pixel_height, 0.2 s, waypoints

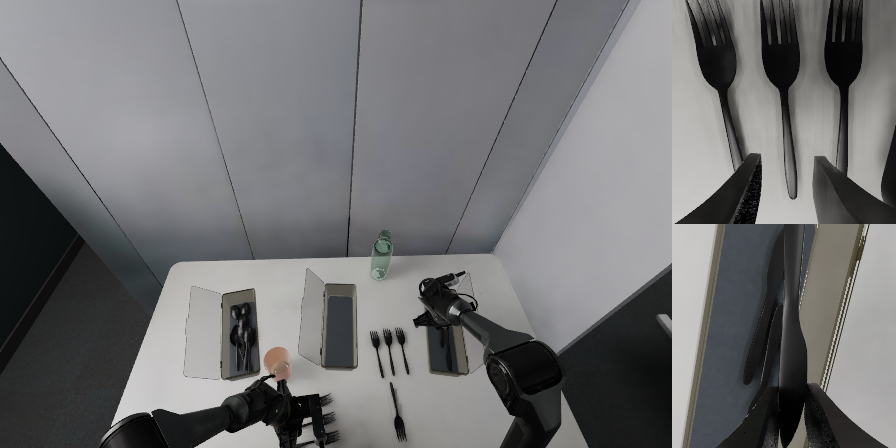R 322 867 430, 39 91 17, 91 -41 10, 14. L -95 923 191, 18 98 5, 26 0 -97, 26. Camera 976, 0 73 68, 100 -1 0

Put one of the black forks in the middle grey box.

R448322111499501499486 L294424049499501502501
